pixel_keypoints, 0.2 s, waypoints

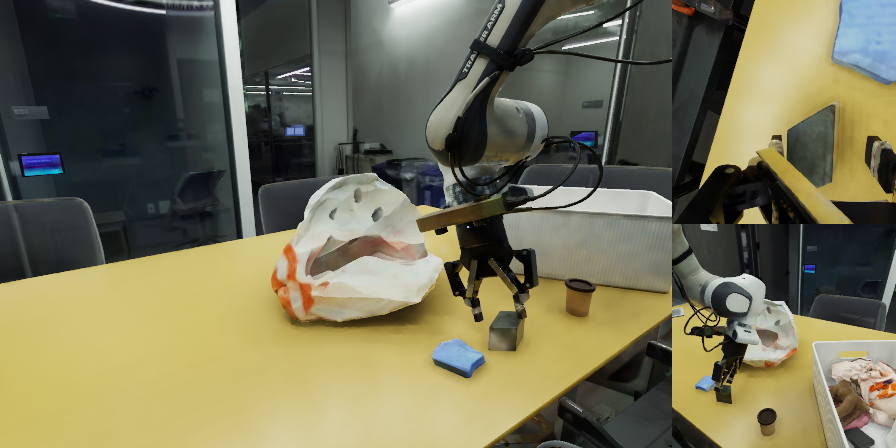R 256 145 588, 15 97 -16, -73 22 65, 59. Camera 343, -3 -96 -26

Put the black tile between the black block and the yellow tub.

R654455519697556522649567514
